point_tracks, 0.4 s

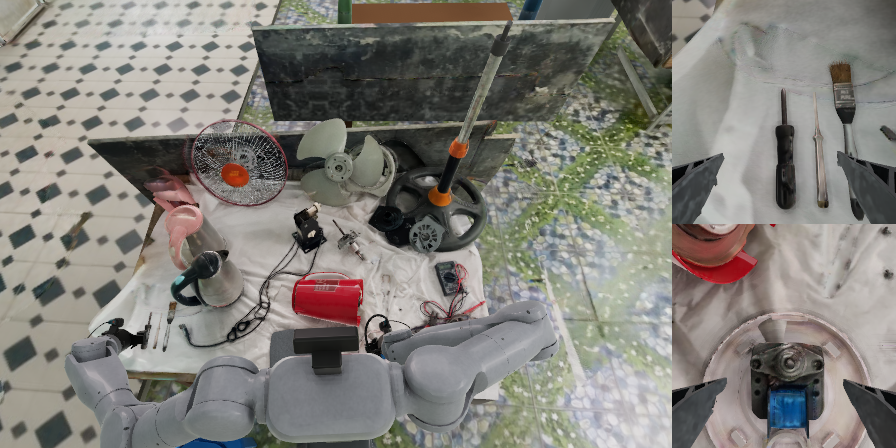R 153 392 1220, -7 24 97, 97 -23 12, 77. L -676 368 1249, -6 1 100, 100 -1 6, 78. Camera 1329, -2 -52 -85
0: (390.1, 345.9, 1.104)
1: (368.5, 347.1, 1.214)
2: (396.6, 339.1, 1.226)
10: (116.1, 344.6, 1.129)
11: (150.0, 332.9, 1.251)
12: (120.0, 333.7, 1.246)

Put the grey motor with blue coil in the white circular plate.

0: (391.3, 343.8, 1.083)
1: (369.1, 345.4, 1.193)
2: (398.0, 337.2, 1.205)
10: (116.0, 344.6, 1.129)
11: (150.1, 333.0, 1.251)
12: (120.0, 333.7, 1.246)
